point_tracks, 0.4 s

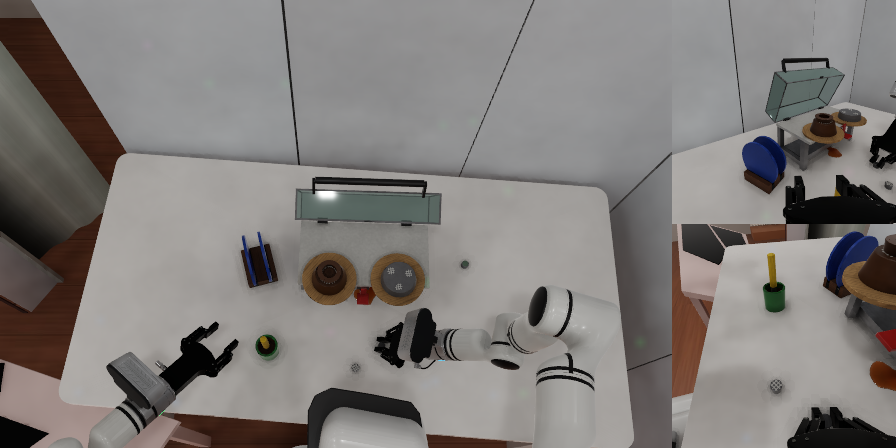R 97 257 1268, -60 16 78, 25 -89 38, 15. L -216 215 1126, 59 -50 63, 77 59 -25, 44. Camera 1284, 1 -39 -92
0: (422.3, 344.8, 1.174)
1: (380.0, 353.0, 1.261)
2: (383.7, 337.0, 1.275)
10: (173.0, 380.6, 1.050)
11: (233.9, 349.0, 1.118)
12: (209.3, 327.2, 1.134)

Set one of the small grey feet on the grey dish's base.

0: (423.0, 343.8, 1.162)
1: (380.5, 351.1, 1.250)
2: (383.8, 337.2, 1.261)
10: (173.1, 380.6, 1.050)
11: (234.2, 349.2, 1.117)
12: (209.1, 327.0, 1.134)
